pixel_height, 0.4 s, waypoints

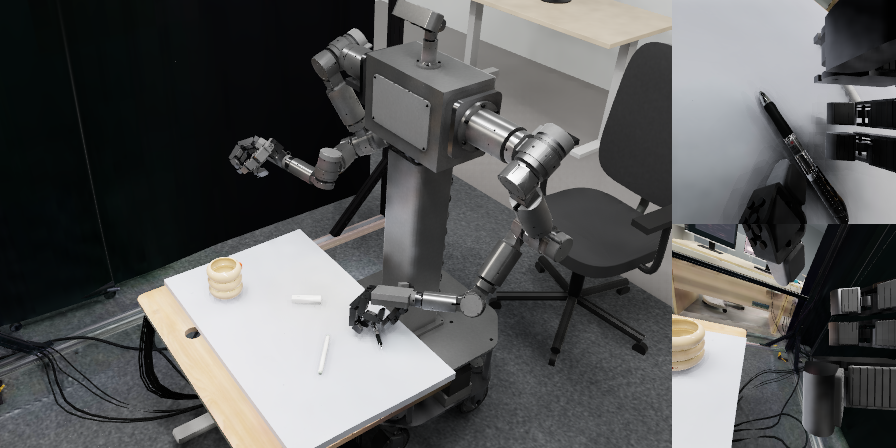R -298 1081 1890, -78 37 -51, 41 -31 -86, 37, tips -60 -68 135, -68 -112 134, -43 -129 133, -5 -90 64. L 108 1344 1456, -8 98 -16, -98 -10 -14, 33, tips -58 87 124, -60 124 119, -38 151 126, -11 105 32. Camera 1367, 0 56 83, 100 0 0

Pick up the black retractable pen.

R241168286500500500501 L373329012500500501501t500500500i500500500m500499500r500500500
